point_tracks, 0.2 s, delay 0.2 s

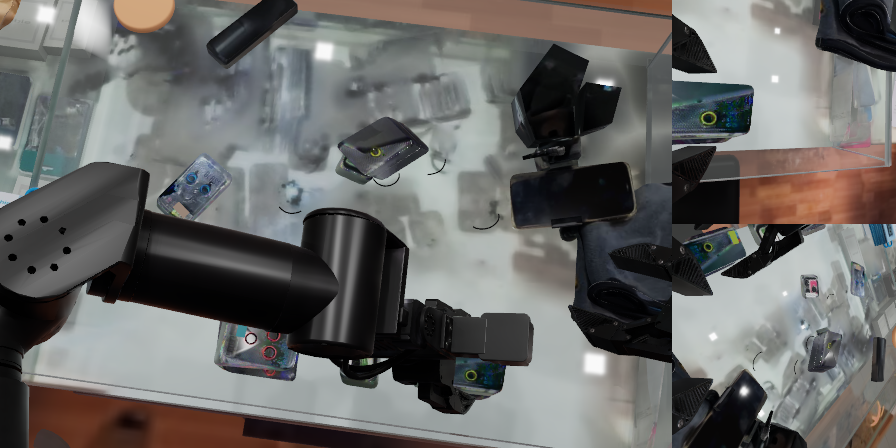R 285 69 932, -52 -16 84, 64 -73 25, 74. L 157 174 1024, 45 31 84, -11 95 -29, 66. Camera 1061, 0 -32 -95
0: (689.4, 313.7, 0.831)
1: (570.7, 318.7, 0.921)
2: (618.4, 255.0, 0.944)
10: (430.8, 349.4, 0.923)
11: (463.5, 404.2, 1.011)
12: (468.2, 332.8, 1.036)

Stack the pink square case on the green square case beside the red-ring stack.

0: (689.5, 313.9, 0.831)
1: (570.6, 319.2, 0.921)
2: (618.7, 254.8, 0.944)
10: (432.1, 348.6, 0.913)
11: (465.1, 404.4, 1.000)
12: (469.7, 332.3, 1.026)
